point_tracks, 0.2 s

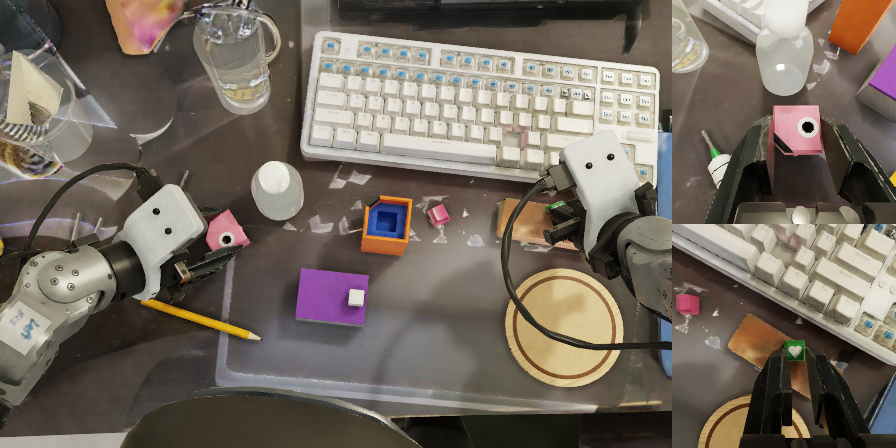R 222 -13 710, -18 -26 95, 92 -38 7, 13. L -110 9 708, 68 -28 68, 55 80 -22, 35. Camera 729, 0 -23 -97
0: (635.0, 245.9, 0.596)
1: (549.0, 217.0, 0.709)
2: (580.0, 204.1, 0.711)
10: (112.8, 273.6, 0.627)
11: (237.4, 255.8, 0.702)
12: (208.1, 210.2, 0.714)

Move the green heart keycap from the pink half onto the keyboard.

0: (605.3, 248.0, 0.599)
1: (527.4, 220.5, 0.712)
2: (545.6, 212.5, 0.714)
10: (112.9, 273.6, 0.627)
11: (228.1, 241.2, 0.706)
12: (217.4, 224.5, 0.711)
